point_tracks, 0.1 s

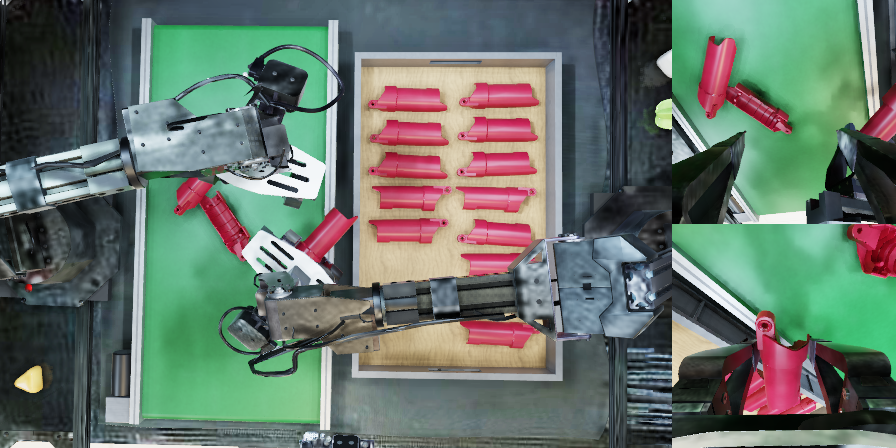R -39 42 781, 6 -24 97, -74 -66 -11, 40. L -102 -54 696, -10 8 99, 95 30 7, 64. Camera 885, -3 -3 -100
0: (297.5, 281.7, 0.665)
1: (324.2, 266.8, 0.785)
2: (292.9, 239.6, 0.778)
10: (251.4, 164.5, 0.577)
11: (288.2, 191.9, 0.699)
12: (225.1, 172.1, 0.693)

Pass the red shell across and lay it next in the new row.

0: (318.1, 279.4, 0.660)
1: (333.3, 261.8, 0.778)
2: (324.7, 250.9, 0.776)
10: (209.9, 160.1, 0.585)
11: (258.8, 191.0, 0.705)
12: (199.2, 165.4, 0.705)
